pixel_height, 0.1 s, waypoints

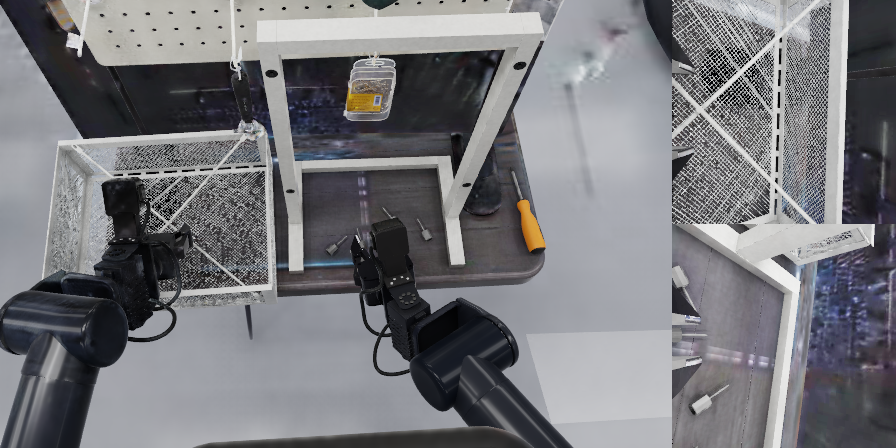R 54 882 355, -23 55 81, 96 0 27, 24. L -271 838 355, -4 73 68, 100 -1 7, 55. Camera 925, 0 91 41, 100 0 0

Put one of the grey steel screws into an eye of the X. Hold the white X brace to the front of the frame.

R365245032501499501499 L165228079501499499499
